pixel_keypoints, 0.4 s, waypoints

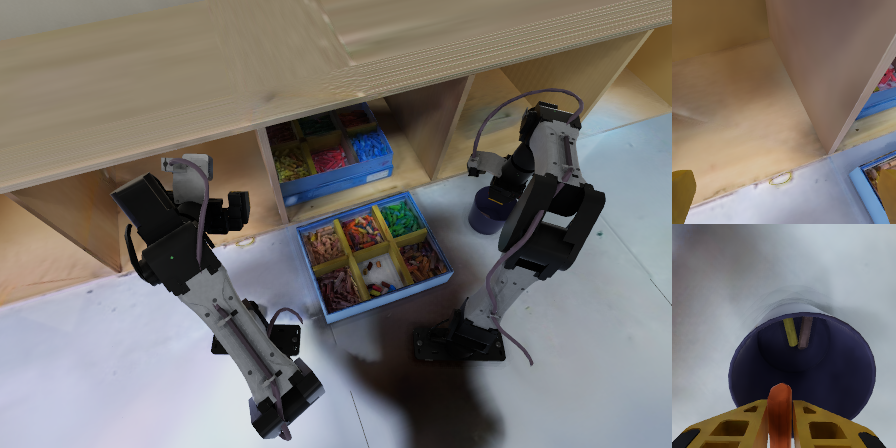R 387 -73 874, -4 43 90, 47 -79 40, 10. L -231 -51 670, 1 -45 89, 100 1 0, 94. Camera 872, -2 -50 -87

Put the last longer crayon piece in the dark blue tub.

R682427568656473559659463556 L352503500407459500343458500
